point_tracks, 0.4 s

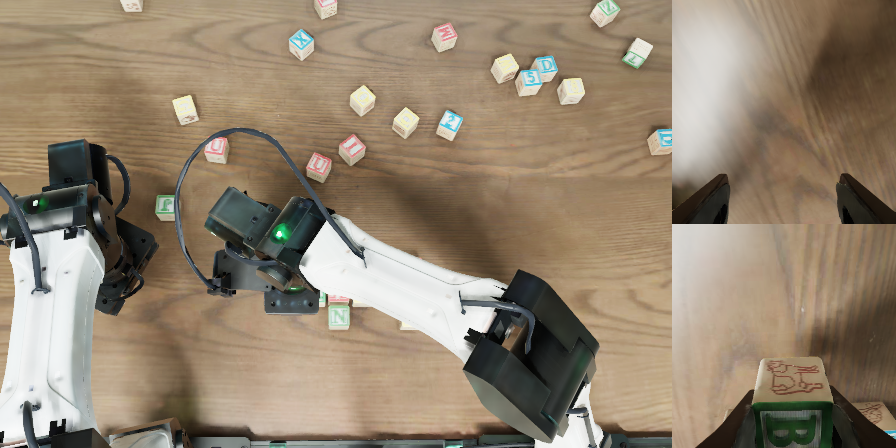R -63 82 848, -10 28 96, 0 -96 28, 30. L -268 68 793, -11 30 95, 44 -84 31, 50. Camera 900, 3 -32 -95
0: (292.0, 266.1, 0.733)
1: (289.1, 303.3, 0.841)
2: (289.7, 266.8, 0.855)
10: (100.2, 254.4, 0.679)
11: (139.0, 254.2, 0.804)
12: (108.8, 302.6, 0.782)

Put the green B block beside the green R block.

0: (288.4, 269.6, 0.756)
1: (288.6, 303.0, 0.864)
2: (289.4, 279.2, 0.874)
10: (100.3, 254.4, 0.680)
11: (139.1, 254.1, 0.804)
12: (108.8, 302.5, 0.783)
